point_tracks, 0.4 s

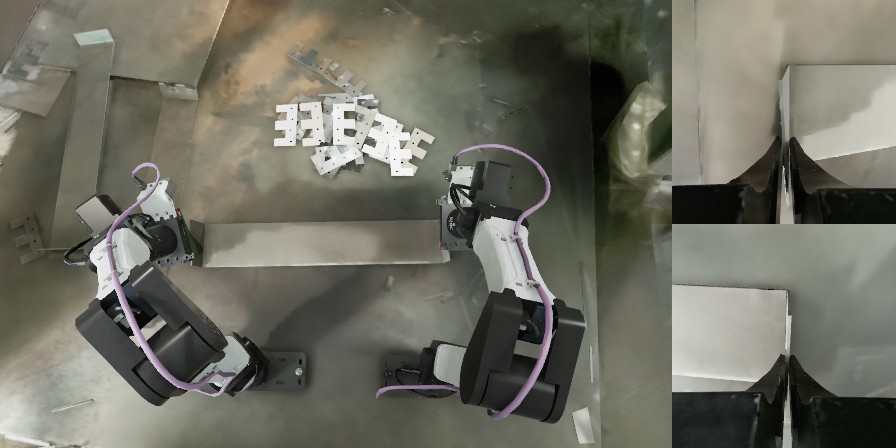R 221 32 899, -9 -2 100, 100 -1 9, 2. L -282 48 891, 25 -18 95, 95 -16 -28, 6. Camera 890, 1 -31 -95
0: (468.3, 243.7, 0.779)
1: (439.7, 239.7, 0.898)
2: (450.5, 239.6, 0.900)
10: (157.9, 263.4, 0.777)
11: (201.1, 246.7, 0.888)
12: (190.0, 248.6, 0.895)

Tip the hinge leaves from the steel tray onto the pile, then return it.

0: (467.6, 245.8, 0.779)
1: (439.7, 243.1, 0.898)
2: (449.4, 243.1, 0.899)
10: (157.9, 263.5, 0.777)
11: (199.9, 247.0, 0.889)
12: (191.3, 248.5, 0.894)
